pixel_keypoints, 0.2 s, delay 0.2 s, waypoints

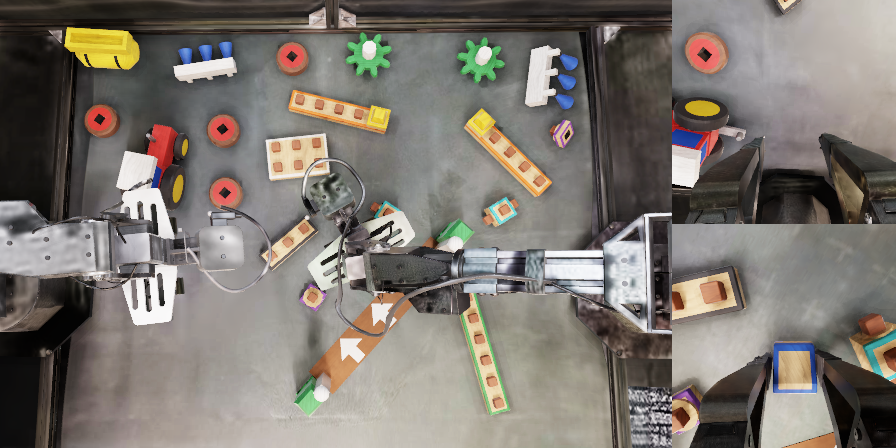R 25 28 847, -12 -10 99, 87 -49 6, 31. L -215 47 715, 3 13 99, 13 98 -13, 45. Camera 861, -1 -12 -99

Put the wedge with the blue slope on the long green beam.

R531544486510531489521522487 L303544509339593507334516508
